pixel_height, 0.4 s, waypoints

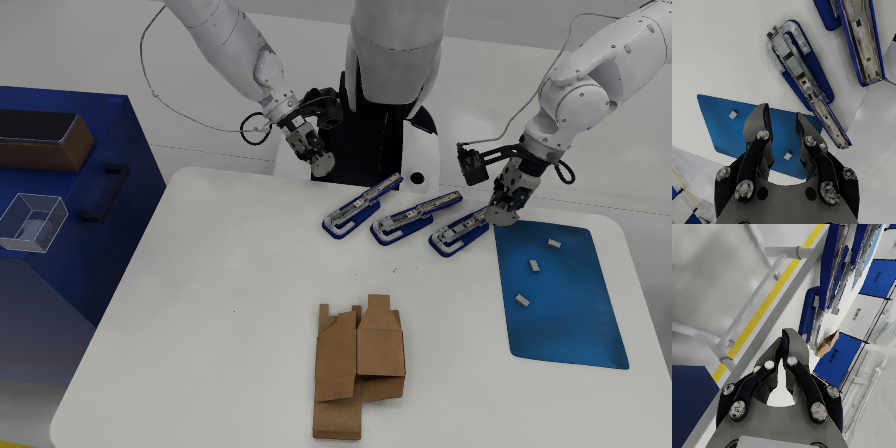R -7 699 654, 57 63 -52, 47 -78 -42, 0. L 323 649 500, -27 93 -24, 3 26 96, 27. Camera 729, 2 81 59, 100 -3 0

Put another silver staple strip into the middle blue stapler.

R325171031 L563230057526546486501
